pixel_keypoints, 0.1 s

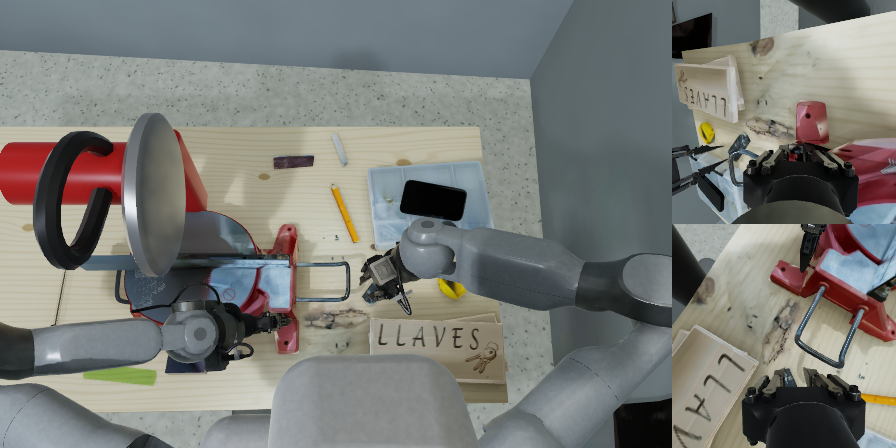R 65 143 1244, -29 35 89, -49 -85 17, 30. L -113 213 1236, 52 10 85, -85 20 49, 22. Camera 1294, 2 -36 -93

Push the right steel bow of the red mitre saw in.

R545574500530609501520584500 L413650500445647496452646504
